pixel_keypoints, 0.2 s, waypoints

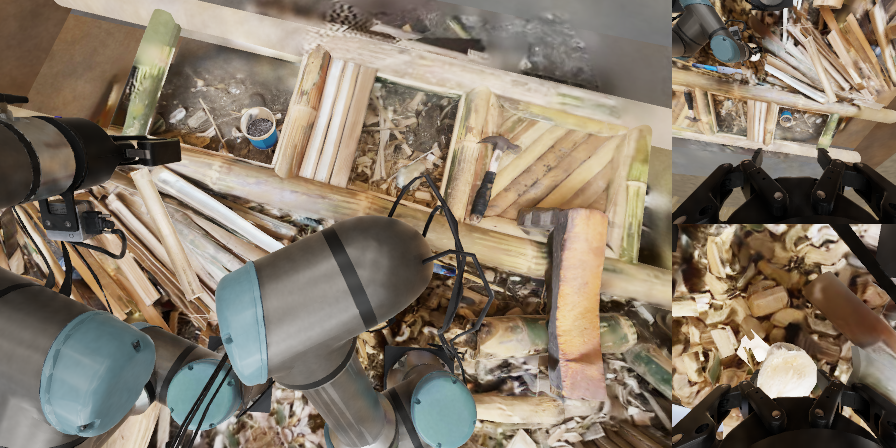R -59 178 1032, 3 23 97, -100 9 0, 87. L -268 -113 506, 7 -29 96, -100 -7 6, 87. Camera 1068, -2 -23 -97

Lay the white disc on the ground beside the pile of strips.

R476588497499589497459595497
